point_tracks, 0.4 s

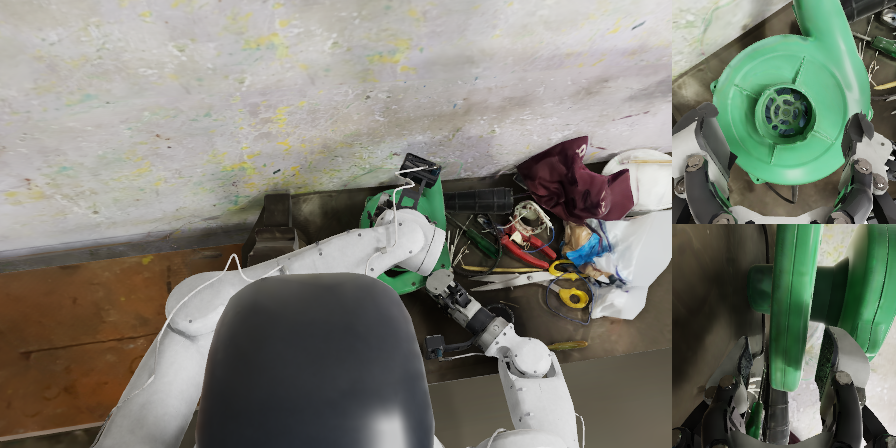R 203 125 1181, -71 -59 38, -7 -48 -87, 55. L 137 -16 1089, 12 -18 98, 93 37 -4, 95. Camera 1208, -1 -39 -92
0: (476.6, 319.6, 1.135)
1: (429.8, 289.4, 1.214)
2: (432.5, 275.7, 1.148)
10: (405.8, 227.5, 0.972)
11: (432.9, 226.7, 1.087)
12: (378.4, 205.2, 1.092)

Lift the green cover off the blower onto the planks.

0: (458.2, 303.0, 1.149)
1: (413.0, 274.0, 1.227)
2: (414.9, 259.6, 1.162)
10: (404.7, 230.7, 0.996)
11: (430.2, 229.2, 1.110)
12: (379.0, 209.0, 1.115)
